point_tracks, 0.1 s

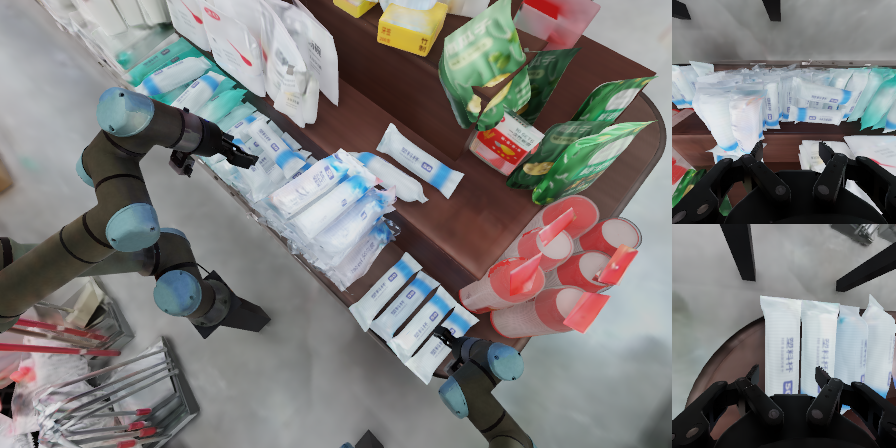R 349 380 1015, -10 23 97, -70 -71 9, 88. L -228 -183 795, 37 -2 93, -72 -63 28, 88. Camera 1188, -5 -36 -93
0: (465.0, 350.2, 0.899)
1: (458.8, 357.0, 1.010)
2: (433.9, 331.8, 1.020)
10: (207.9, 139.2, 0.684)
11: (230.2, 137.9, 0.810)
12: (258.2, 162.7, 0.780)

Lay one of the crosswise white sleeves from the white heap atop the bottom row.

0: (482.1, 367.7, 0.840)
1: (476.2, 374.0, 0.949)
2: (448.6, 346.8, 0.964)
